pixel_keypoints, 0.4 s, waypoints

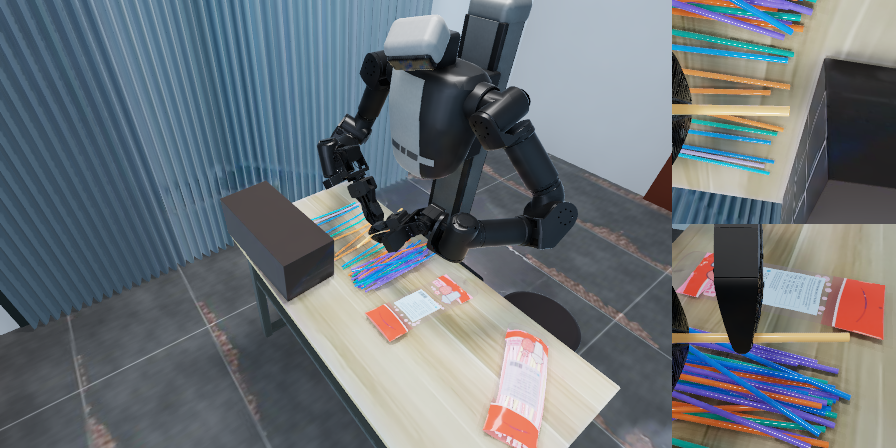R 141 5 1283, 40 91 11, -59 16 79, 6. L 117 35 1258, -56 20 80, -51 -85 -15, 6. Camera 997, 0 -76 -65

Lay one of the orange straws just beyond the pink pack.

R528453500547500495539504505 L561504500535512501537518500
